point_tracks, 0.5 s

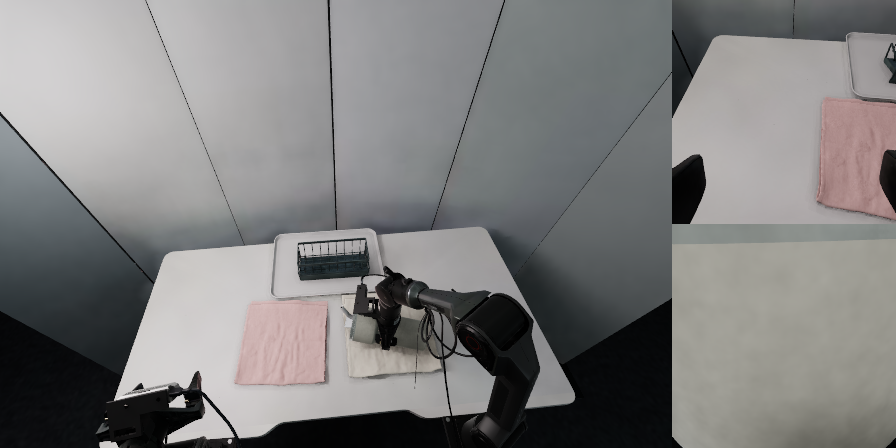R 141 296 870, 5 67 74, 19 -74 65, 82. L -317 307 580, -15 -31 94, 98 -17 10, 100. Camera 906, -2 -66 -75
0: (389.0, 309.2, 0.781)
1: (384.3, 346.6, 0.837)
2: (387.2, 312.1, 0.903)
10: (138.8, 450.0, 0.467)
11: (200.3, 379.4, 0.585)
12: (134.8, 393.7, 0.574)

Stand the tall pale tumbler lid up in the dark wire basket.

0: (385.5, 278.4, 0.723)
1: (369.7, 301.0, 0.816)
2: (375.8, 280.1, 0.844)
